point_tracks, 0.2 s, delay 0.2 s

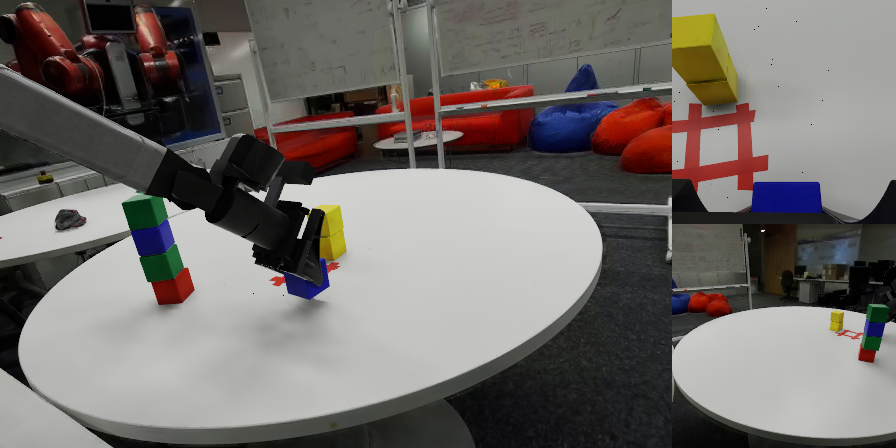R -49 84 650, 58 37 73, 75 10 -65, 47. Camera 328, -16 -93 -32
0: (249.1, 253.1, 0.562)
1: (290.4, 273.1, 0.672)
2: (320.2, 281.1, 0.628)

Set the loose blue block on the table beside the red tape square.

0: (245.4, 247.1, 0.558)
1: (297.3, 269.7, 0.653)
2: (307.3, 272.2, 0.638)
